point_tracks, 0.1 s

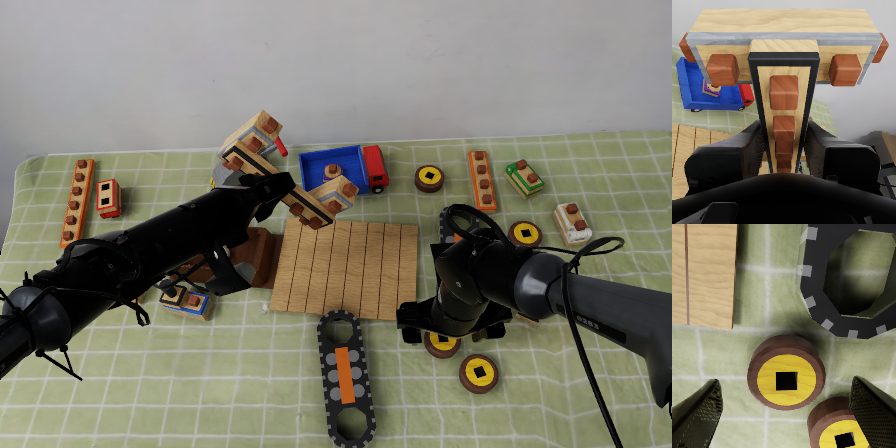R 153 154 690, 4 53 85, 100 -6 -2, 79. L -74 -45 612, 65 -41 64, 61 -23 -76, 31. Camera 711, -5 -54 -84
0: (459.4, 300.2, 0.588)
1: (409.9, 335.6, 0.691)
2: (480.2, 331.8, 0.689)
10: (196.5, 227.8, 0.536)
11: (287.6, 182.3, 0.593)
12: (266.6, 193.8, 0.632)

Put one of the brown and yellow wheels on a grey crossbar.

0: (458.0, 306.2, 0.602)
1: (410.6, 340.6, 0.704)
2: (478.7, 337.0, 0.702)
10: (196.5, 227.7, 0.536)
11: (284.7, 183.9, 0.598)
12: (269.2, 192.4, 0.627)
